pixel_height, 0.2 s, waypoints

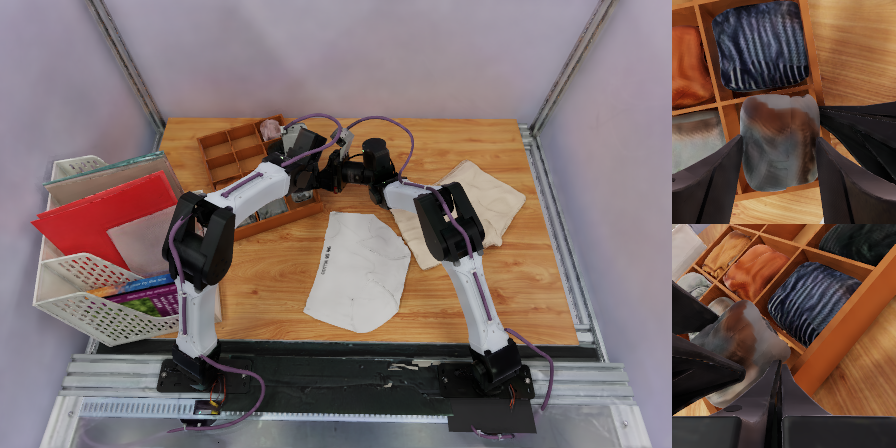R -69 892 666, -95 17 27, 32 46 83, 0. L -103 866 642, -12 72 68, 98 1 17, 48. Camera 958, -1 86 51, 100 1 0

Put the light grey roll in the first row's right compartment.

R314184051497502496500 L300191060492502499488
